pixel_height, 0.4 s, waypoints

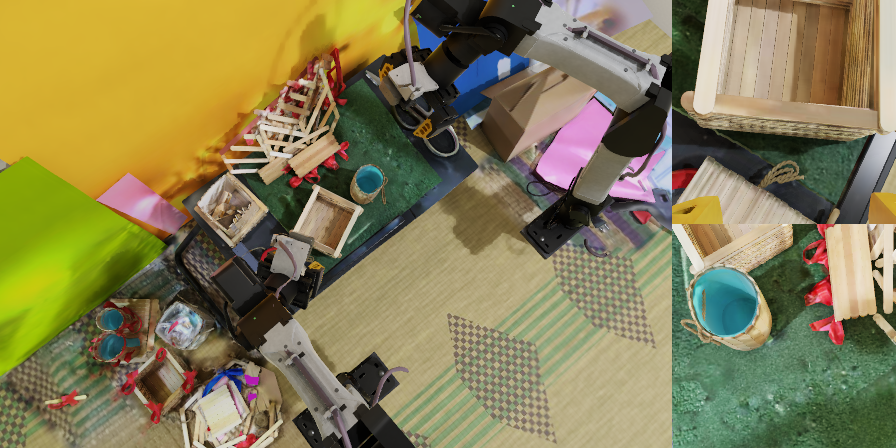R 119 751 418, -51 83 -23, -55 -11 83, 94. L -69 892 168, 30 72 63, 93 -8 -35, 48. Camera 1184, 0 96 26, 100 0 0

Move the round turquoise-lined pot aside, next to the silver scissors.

R397110441500490505500 L302258292506507500499
